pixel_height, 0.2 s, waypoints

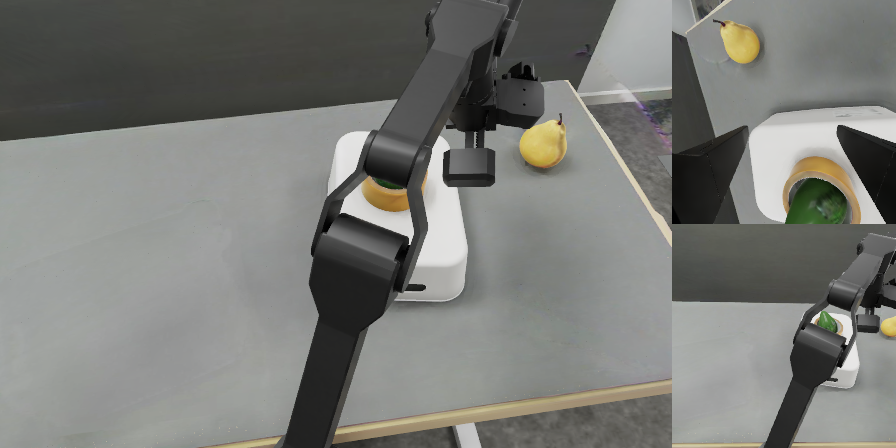R 184 530 547, 27 92 29, -11 33 -94, 82. Camera 709, -1 79 61, 100 1 0

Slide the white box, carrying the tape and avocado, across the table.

R493167132474472477504
